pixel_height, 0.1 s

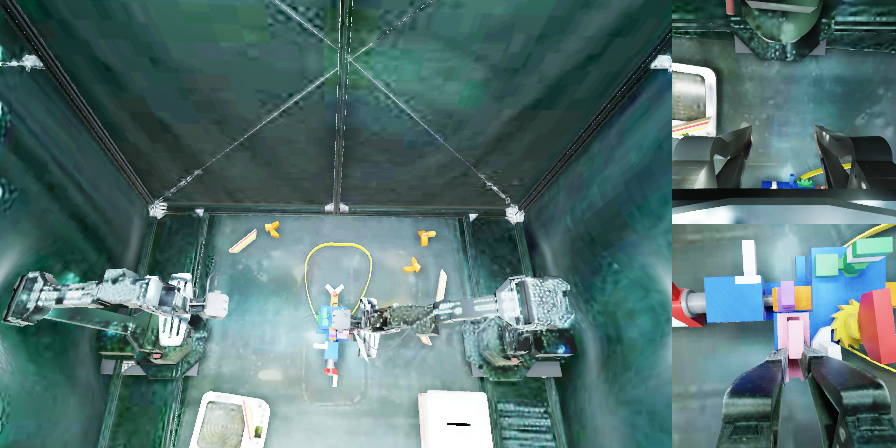R 67 1153 237, -46 89 3, 5 0 100, 5. L -315 954 229, 9 100 1, -1 -1 100, 51. Camera 1231, 2 90 44, 100 -2 0

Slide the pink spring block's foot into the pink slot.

R350333082500500502499 L191318276500500500501
